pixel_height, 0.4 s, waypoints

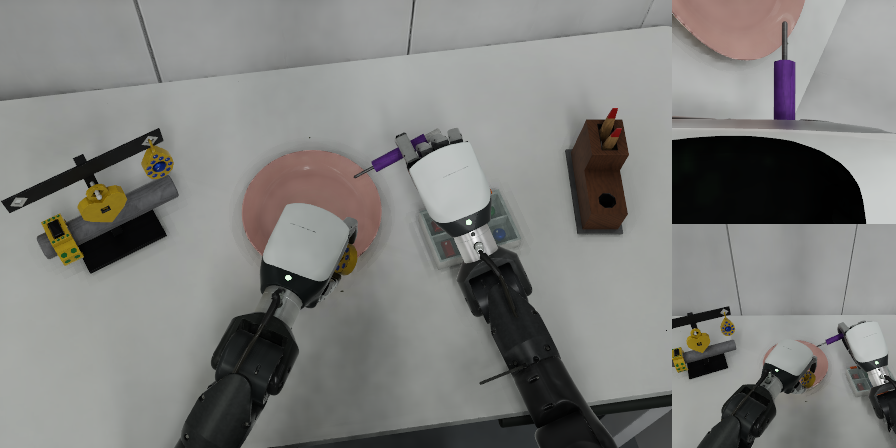R 99 982 620, -50 56 66, -47 -82 34, 15, tips -58 135 171, -52 172 165, -41 122 106, -58 127 97, -85 124 93. L 8 1008 466, 23 92 32, 37 -38 84, 42, tips -5 121 187, -6 183 181, 5 124 115, 23 129 113, 45 130 116. Camera 1093, 0 89 46, 100 0 0

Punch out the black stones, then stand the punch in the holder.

R407148114500499501485i500500500 L346290072510517548481
